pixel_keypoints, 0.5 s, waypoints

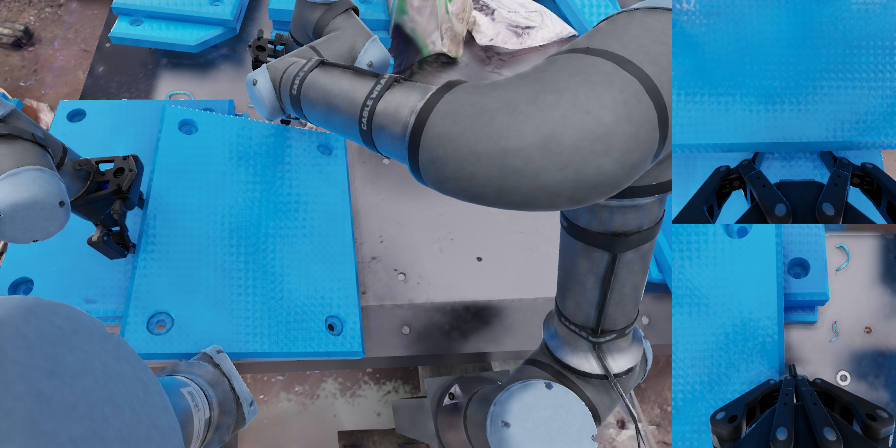R -111 -232 857, -30 45 84, -6 -89 45, 0. L -349 12 707, 21 43 88, 6 89 -46, 87. Camera 753, 5 -42 -91

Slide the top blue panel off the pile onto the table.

R482285501467350503467342499 L288464502329555500337473503
